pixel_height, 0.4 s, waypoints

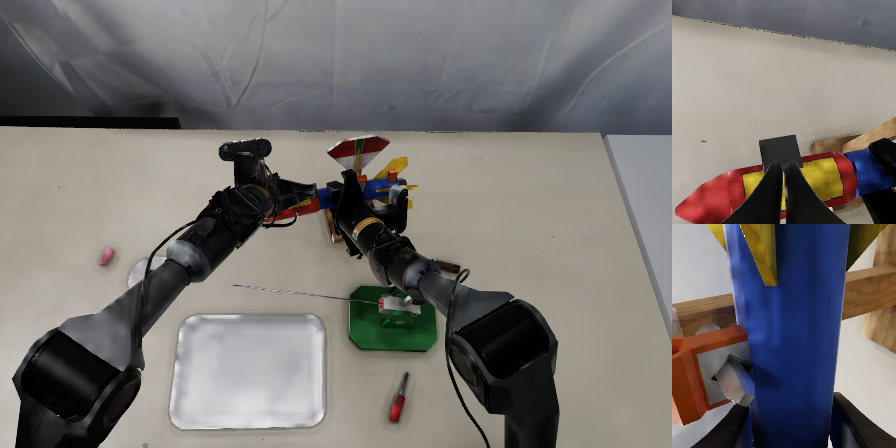R 36 806 500, -37 47 80, 10 88 -47, 39. L -69 737 475, 17 71 68, 97 -23 -1, 0. Camera 926, 4 88 48, 100 -4 0

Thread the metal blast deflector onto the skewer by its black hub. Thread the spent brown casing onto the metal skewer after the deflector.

R337199122500500500513 L253203181502504483541
